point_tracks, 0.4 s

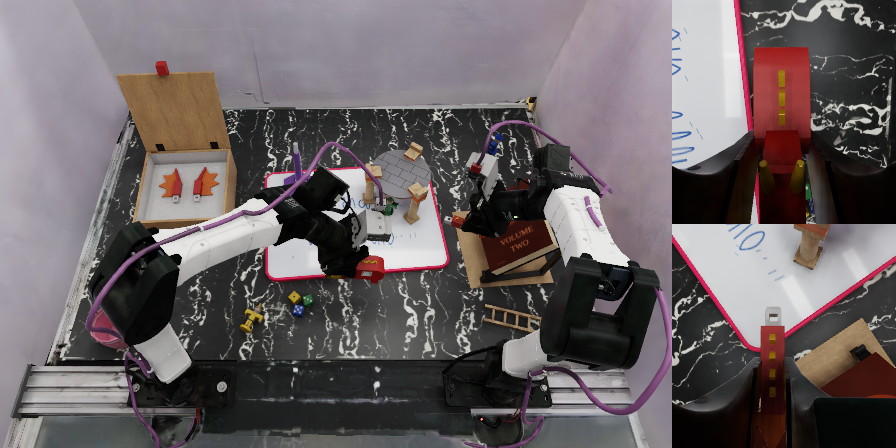R 269 -4 919, -67 3 74, 50 -72 48, 17. L 33 81 894, 67 43 60, 1 80 -59, 36. Camera 930, 1 -51 -86
0: (524.4, 219.6, 0.830)
1: (463.8, 228.5, 0.910)
2: (470.2, 215.7, 0.928)
10: (310.0, 239.5, 0.822)
11: (353.1, 276.6, 0.877)
12: (352.2, 252.5, 0.911)

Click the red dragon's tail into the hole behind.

0: (507.2, 247.4, 0.836)
1: (445.1, 256.1, 0.898)
2: (446.7, 248.4, 0.910)
10: (309.8, 231.7, 0.829)
11: (351.8, 268.4, 0.882)
12: (353.2, 260.2, 0.894)
